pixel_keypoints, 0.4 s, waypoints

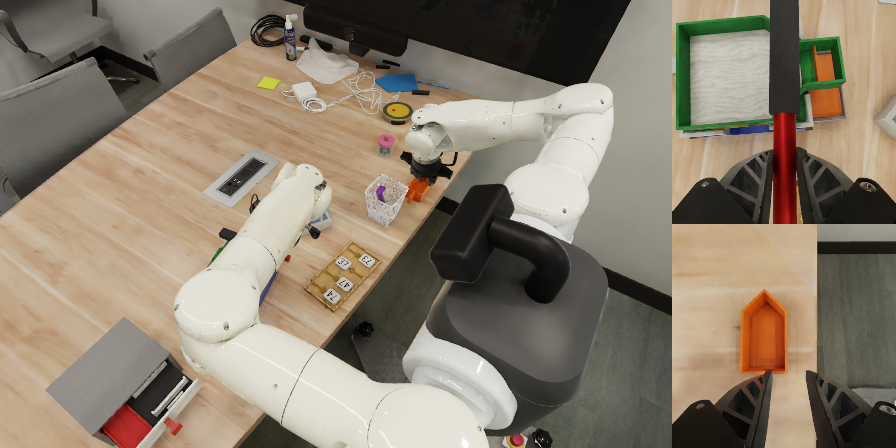R 254 -121 1204, 17 38 91, 84 43 -33, 22. L -143 67 973, -32 48 82, 41 -71 58, 16. Camera 956, 1 -63 -78

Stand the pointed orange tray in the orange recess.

R588406500582434499593441501 L431564427423592430418602439
